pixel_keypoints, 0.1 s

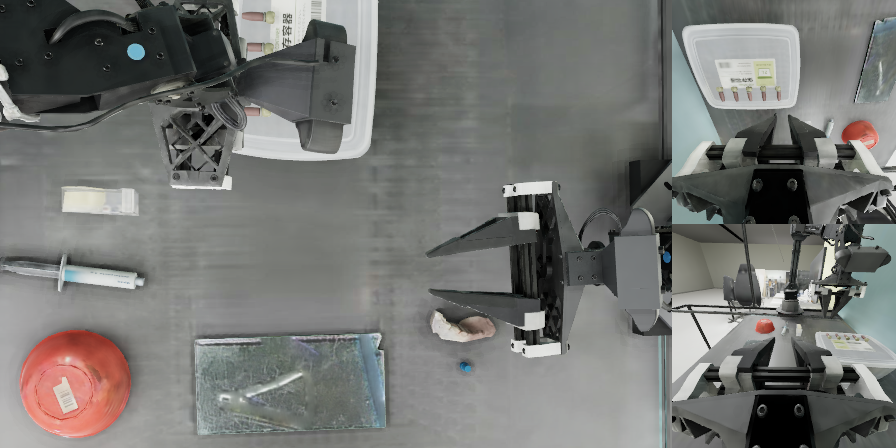R 97 44 698, -99 6 -10, -6 -100 -1, 24. L -102 -102 702, 3 2 100, -4 100 -1, 17. Camera 859, 8 -1 -100

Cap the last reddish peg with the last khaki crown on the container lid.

R740561500611615500608533500 L353288494382363495384291495
